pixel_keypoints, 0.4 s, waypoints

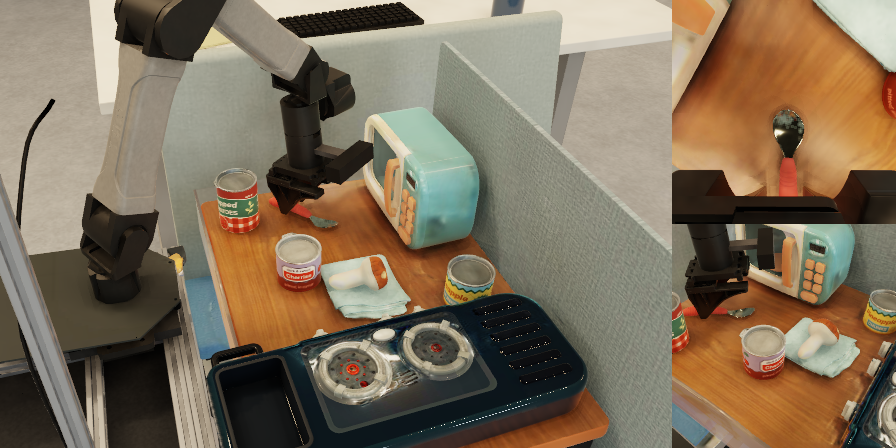R -75 -38 1141, 8 82 56, -57 50 -65, 41. Camera 692, 1 -79 -62

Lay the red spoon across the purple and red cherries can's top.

R447377501467459502443488499
